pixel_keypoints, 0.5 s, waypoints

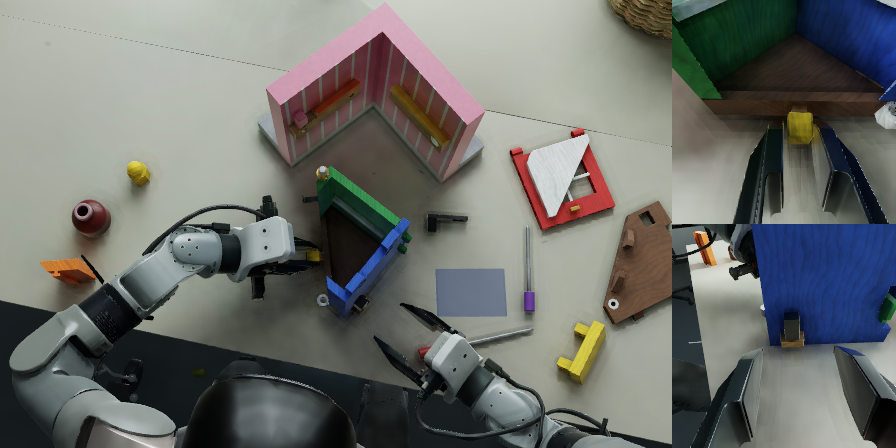R 71 127 887, -75 -55 37, 64 -74 21, 47. L -30 43 932, 86 4 51, 10 96 -26, 16. Camera 936, 0 -25 -97

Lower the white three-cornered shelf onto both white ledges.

R636744500539686499575620500 L391545501479589495474509505
